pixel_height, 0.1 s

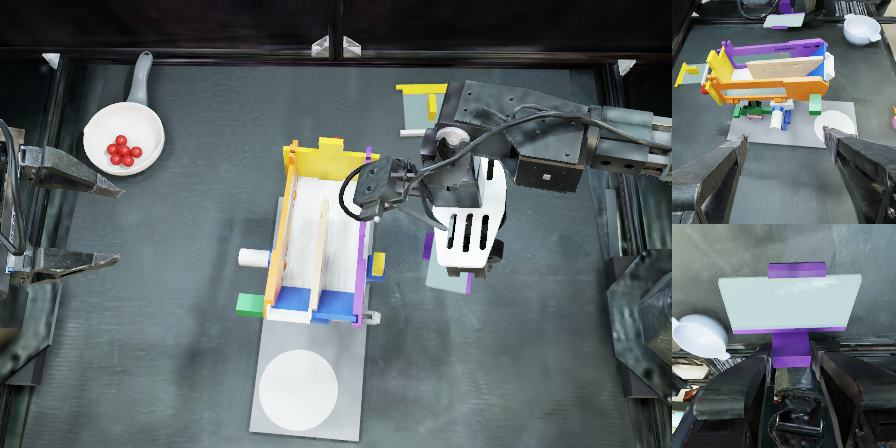R 154 658 210, 25 95 -21, 21 16 96, 28. L -222 564 208, 87 49 6, 7 0 -100, 59. Camera 868, -1 94 35, 100 1 0

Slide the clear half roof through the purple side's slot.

R448263220500486502472 L109224305500500500500
